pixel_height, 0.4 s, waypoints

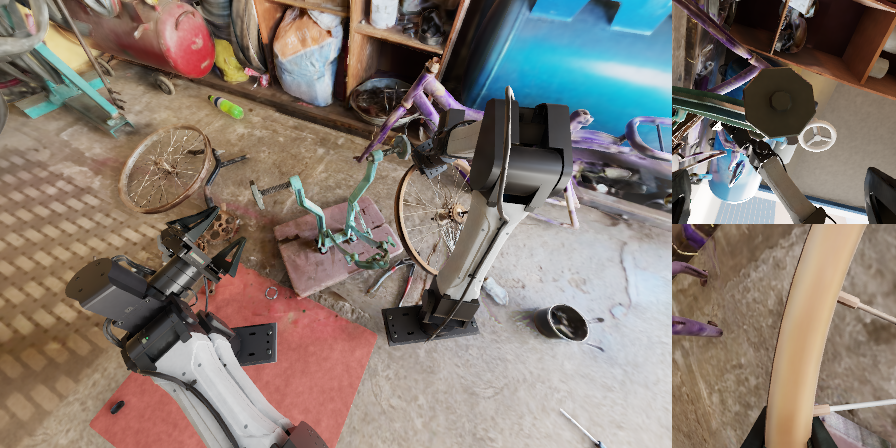R 271 569 571, -7 81 58, 54 52 -66, 15. L -211 395 225, 52 4 85, -23 -96 18, 90. Camera 790, 0 86 51, 100 0 0

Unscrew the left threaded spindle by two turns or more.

R408175147483502484485 L227229394500500500501
